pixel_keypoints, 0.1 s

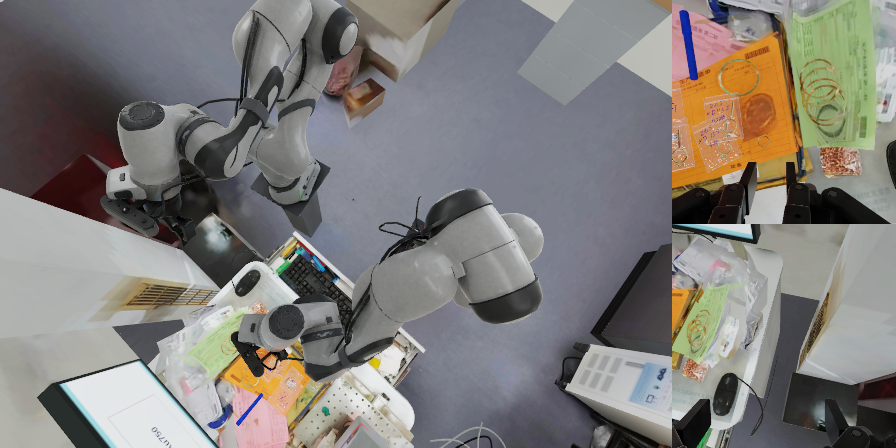R -419 27 791, -27 60 75, -86 -50 9, 88. L -203 347 931, -30 43 85, -59 -79 18, 27. Camera 1169, 0 -24 -97

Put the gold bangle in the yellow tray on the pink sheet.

L435668496427667495434684496
